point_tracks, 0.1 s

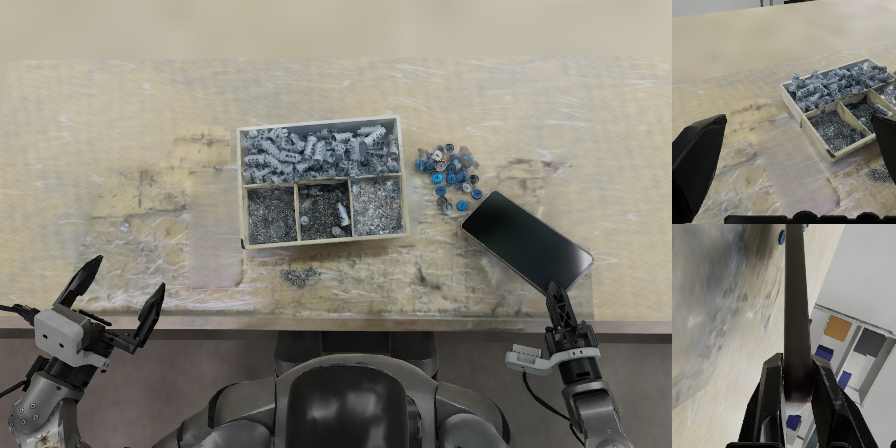R 313 94 756, -11 -88 45, -33 -40 -86, 13. L -254 66 638, 38 -84 39, 92 37 -10, 82. Camera 860, -3 -13 -99
0: (580.5, 373.9, 0.701)
1: (553.0, 292.7, 0.770)
2: (553.6, 286.0, 0.741)
10: (70.0, 371.6, 0.592)
11: (164.5, 294.3, 0.633)
12: (90.7, 262.1, 0.643)

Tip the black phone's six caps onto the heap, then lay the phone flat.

0: (581.1, 374.5, 0.701)
1: (554.1, 292.3, 0.766)
2: (554.4, 288.1, 0.749)
10: (70.1, 371.6, 0.592)
11: (164.6, 294.4, 0.633)
12: (90.8, 262.1, 0.643)
